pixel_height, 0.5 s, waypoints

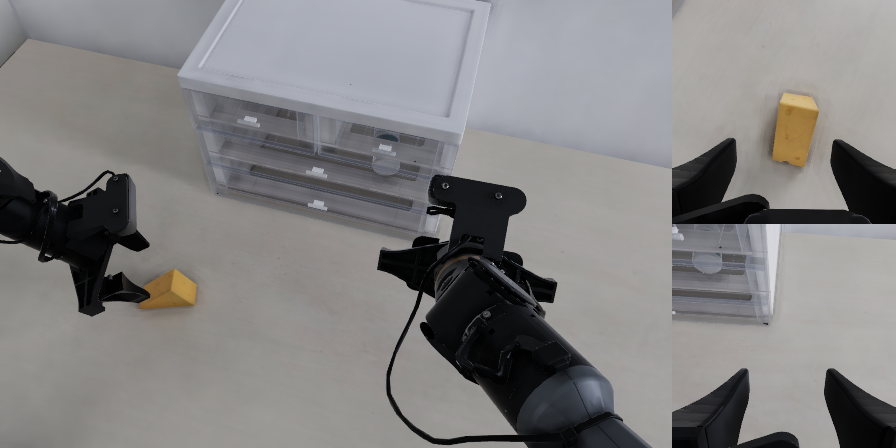R 133 518 298, 16 76 63, 97 -2 -23, 54. L -254 625 348, 44 89 9, 19 1 -98, 68. Camera 692, 0 83 56, 100 0 0

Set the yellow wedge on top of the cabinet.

R461261174499499501501 L140275068498501498501
